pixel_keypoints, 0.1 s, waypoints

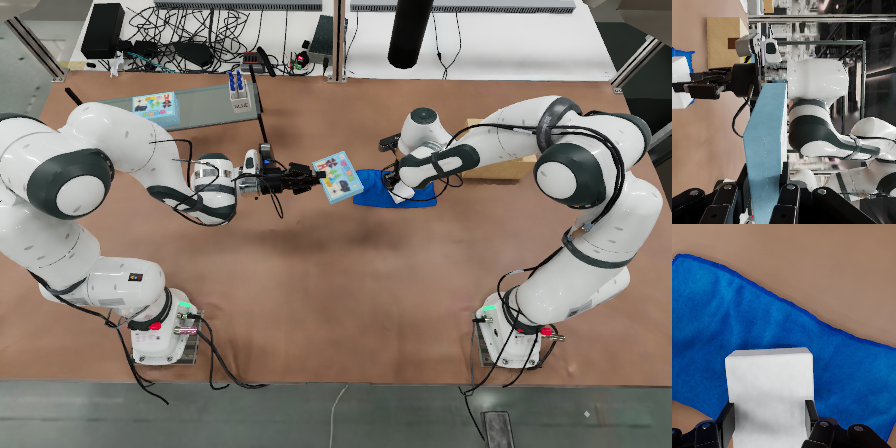R 222 -136 1271, -3 42 90, 91 -36 19, 59. L -41 -132 1033, 100 -7 4, 1 -41 -91, 26. Camera 1159, 2 -40 -91

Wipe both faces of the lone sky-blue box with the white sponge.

R566412513556442516565437510 L443437500485431513485436490
